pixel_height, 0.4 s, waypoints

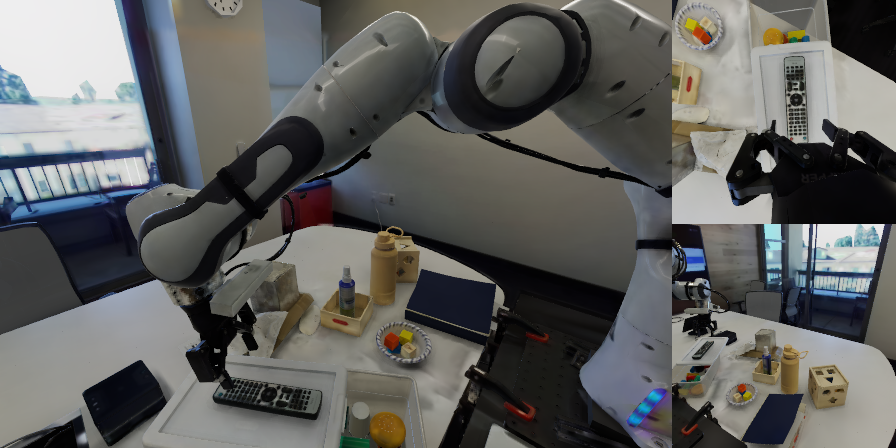R -182 431 392, 31 95 -6, -22 1 -97, 83. Camera 625, -1 36 93, 100 2 0

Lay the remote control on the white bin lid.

R253343257499500500505
